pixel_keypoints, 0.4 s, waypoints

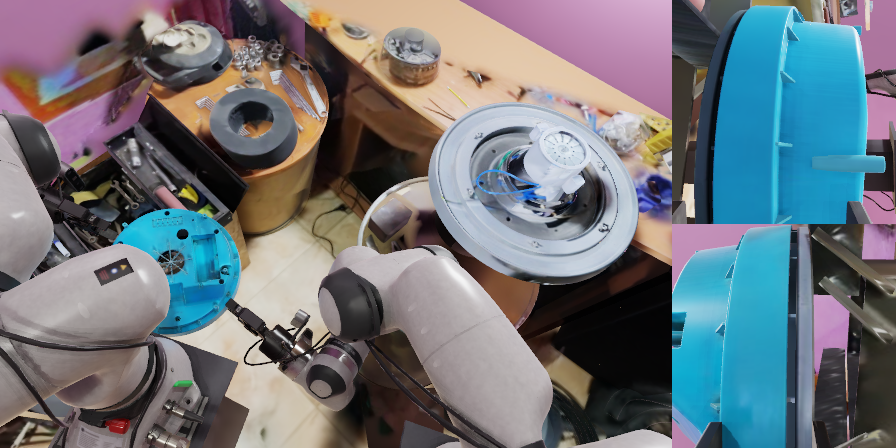R -253 198 988, -78 -62 6, -20 34 92, 50. L -536 20 976, 89 44 14, 29 -28 -92, 83. Camera 1110, 8 -46 -89

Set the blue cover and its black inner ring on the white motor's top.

R434669500396620518397623482 L233483510275507510285523503
